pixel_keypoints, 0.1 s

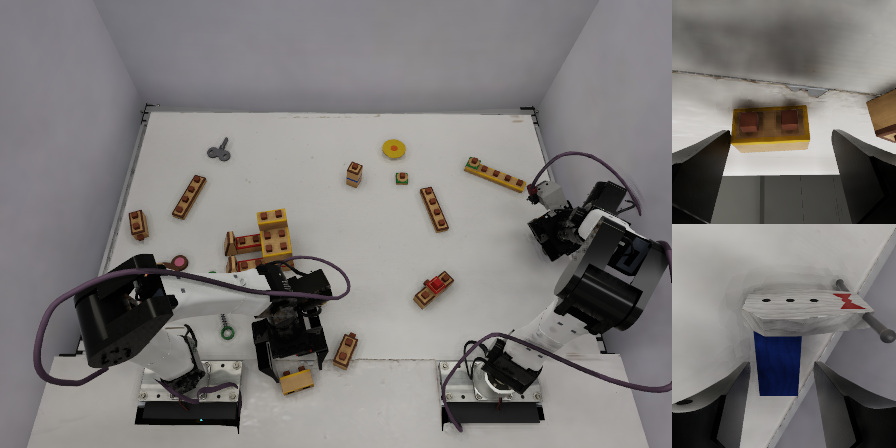R 520 50 1044, 3 1 100, 85 -53 -1, 53. L -80 293 901, 9 68 73, 96 -24 11, 86. Camera 965, 1 -49 -87

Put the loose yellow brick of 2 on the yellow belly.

R742535507705543506727523506 L451678516480712514437731511
